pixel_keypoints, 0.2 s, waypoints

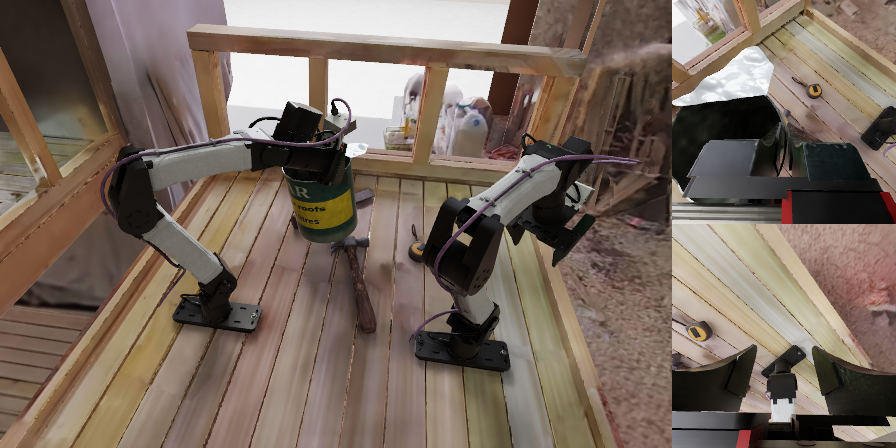R 430 53 891, 37 56 74, 60 47 -65, 86. L 16 -112 987, 70 1 72, 61 51 -60, 9. Camera 781, 0 -78 -62

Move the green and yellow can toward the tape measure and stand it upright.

R718491482696520486742566475 L487422500530436494524430490
